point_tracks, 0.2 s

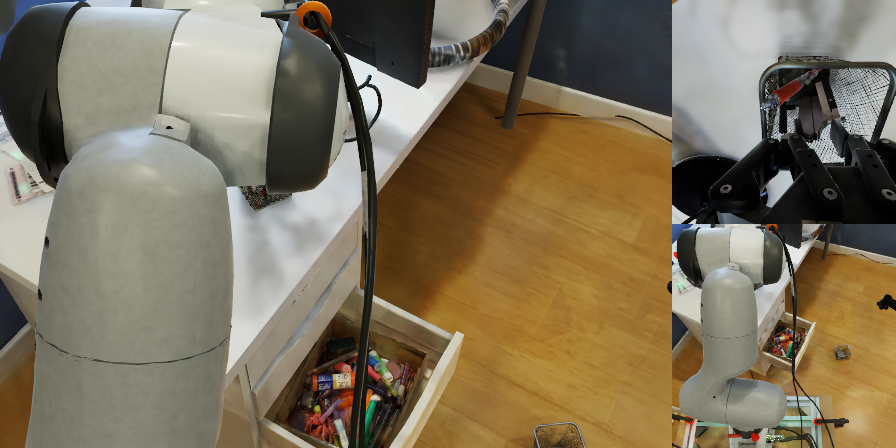R -128 -122 1134, -13 53 84, -86 36 -37, 34. Camera 900, 0 -62 -78
0: (255.5, 90.9, 1.033)
1: (267.9, 138.6, 1.143)
2: (236.2, 150.1, 1.124)

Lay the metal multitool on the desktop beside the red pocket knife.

0: (255.3, 93.5, 1.036)
1: (268.3, 139.5, 1.148)
2: (236.9, 151.3, 1.129)
